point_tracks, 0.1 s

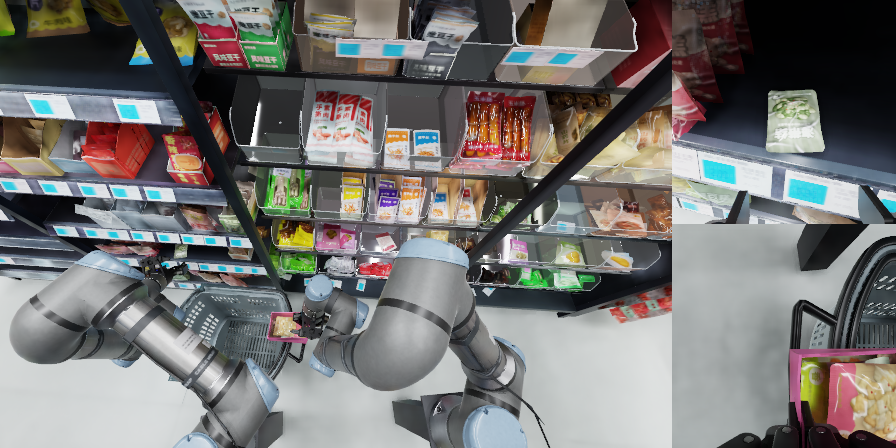R -101 380 1022, -18 64 75, -98 -14 -11, 5. L -689 179 1180, -14 -21 97, 98 -15 11, 75. Camera 1622, 1 -52 -86
0: (312.5, 313.3, 0.933)
1: (312.2, 326.6, 1.024)
2: (305.6, 325.9, 1.021)
10: (162.0, 277.1, 1.064)
11: (186.7, 264.0, 1.185)
12: (163.3, 267.8, 1.174)

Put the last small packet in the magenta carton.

0: (312.7, 313.3, 0.933)
1: (311.6, 326.4, 1.024)
2: (306.2, 325.9, 1.021)
10: (162.3, 276.2, 1.067)
11: (186.8, 263.3, 1.188)
12: (163.6, 267.0, 1.177)
